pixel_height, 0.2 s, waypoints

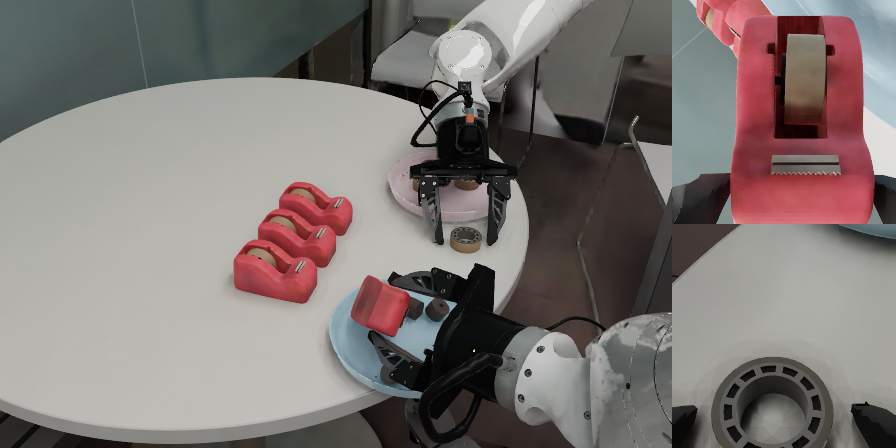R 175 553 769, -2 65 -76, -100 0 3, 58. L 50 481 540, -65 21 73, -39 74 -55, 50. Camera 562, 0 57 82, 100 0 0

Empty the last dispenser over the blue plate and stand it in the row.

R465237010500501500500 L384308083482506521458
